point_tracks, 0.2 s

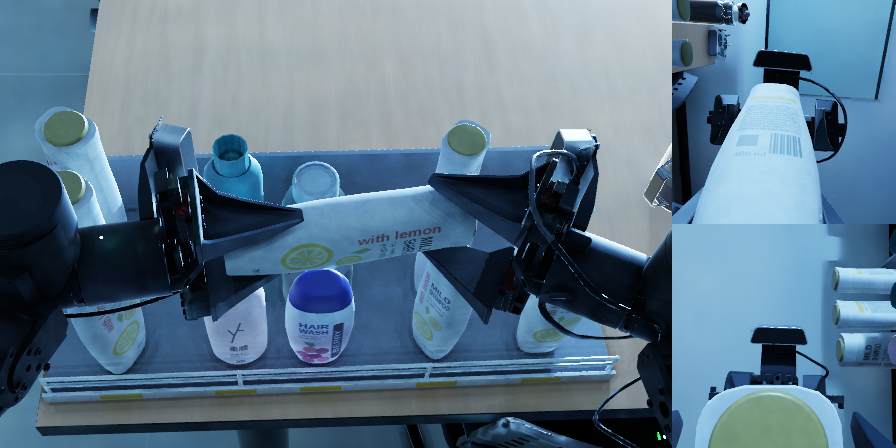R 77 -3 631, -91 -37 20, -3 52 85, 80. L -37 10 620, 98 -15 13, 3 -53 -85, 51. Camera 872, 4 -52 -85
0: (595.6, 280.9, 0.608)
1: (449.1, 181.6, 0.589)
2: (431.5, 252.7, 0.674)
10: (119.7, 263.8, 0.604)
11: (285.1, 211.8, 0.590)
12: (286.7, 262.2, 0.650)

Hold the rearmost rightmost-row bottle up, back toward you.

0: (595.6, 281.0, 0.608)
1: (449.2, 181.4, 0.589)
2: (431.6, 252.6, 0.674)
10: (119.4, 262.1, 0.603)
11: (285.5, 225.5, 0.605)
12: (286.2, 247.2, 0.631)
